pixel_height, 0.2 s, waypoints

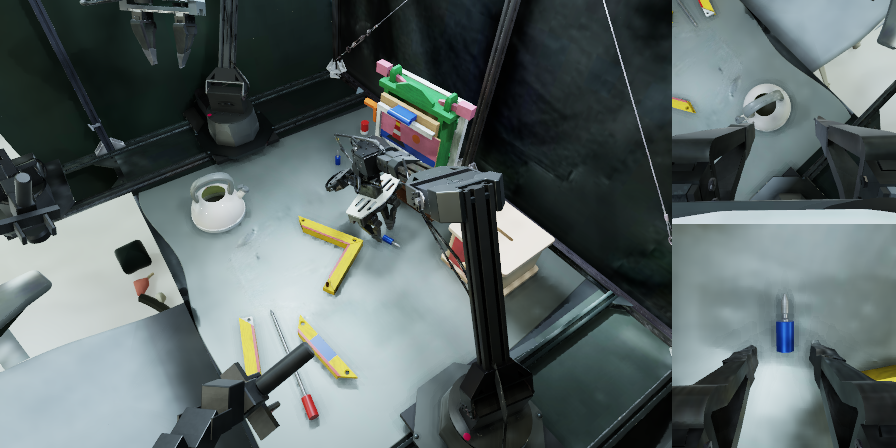R 102 771 637, 19 97 -15, -62 1 -78, 38. L -322 432 782, -9 88 -47, -98 1 20, 48. Camera 794, -1 76 65, 100 1 0

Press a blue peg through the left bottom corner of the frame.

R385236015498501499499 L168060362500500500499
